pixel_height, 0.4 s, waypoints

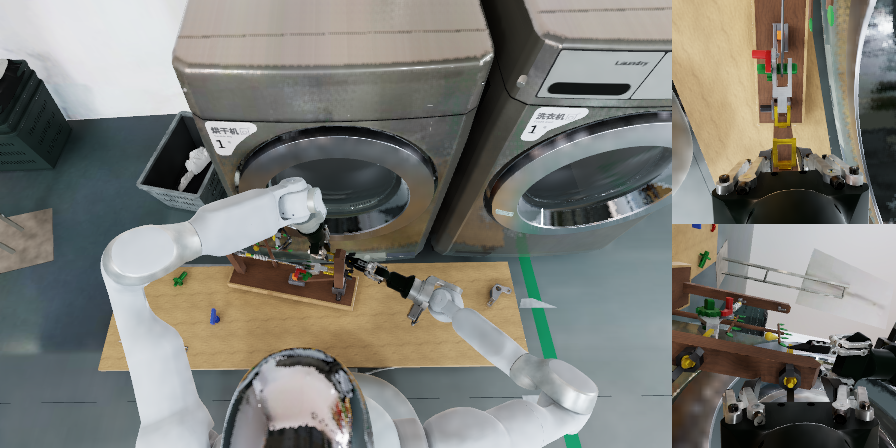R 19 1064 447, -90 -8 42, -2 -97 -23, 68. L -46 1058 461, 22 97 -5, 16 1 99, 26. Camera 1491, -2 88 47, 100 2 0

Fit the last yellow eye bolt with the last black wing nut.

R349260426504500500447 L328255433500500500474
